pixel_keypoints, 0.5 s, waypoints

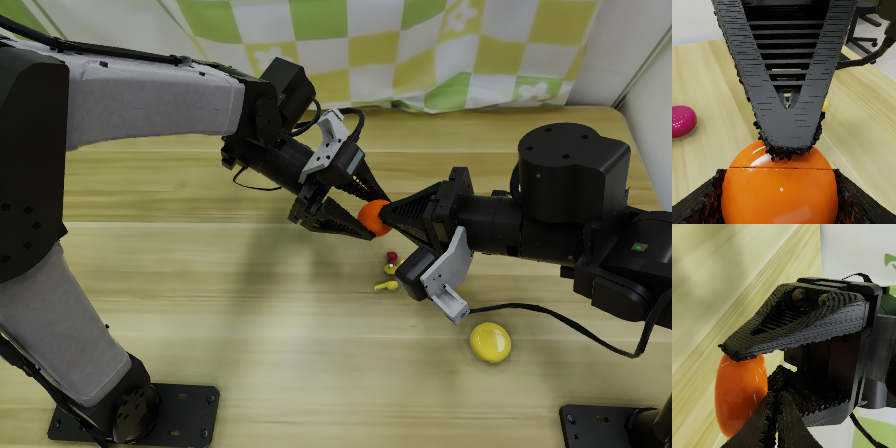R 62 -12 474, -82 -11 56, -39 -61 -69, 4. L 46 -9 503, 85 53 4, -46 78 -43, 49. Camera 560, -3 -49 -87

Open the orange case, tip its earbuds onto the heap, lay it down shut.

R679524542573500524570484530 L454412501533502520542478482
